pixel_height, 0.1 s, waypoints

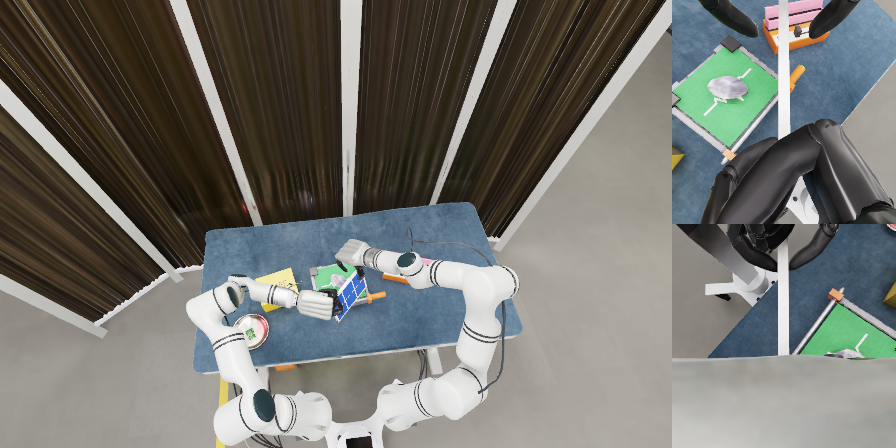R 25 1022 484, -9 91 -41, -76 20 62, 43, tips -20 92 116, -35 127 136, -30 86 77, -42 85 60, -61 80 54. L -26 1052 410, 51 77 38, 76 -20 -62, 8, tips 7 96 104, 32 108 137, 31 83 84, 45 84 68, 61 80 58. Camera 1296, -2 83 55, 100 3 0

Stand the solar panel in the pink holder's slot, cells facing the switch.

R352280253500499500499t500500500i500500500m500500500 L337300244500500500492i500500500l500500500
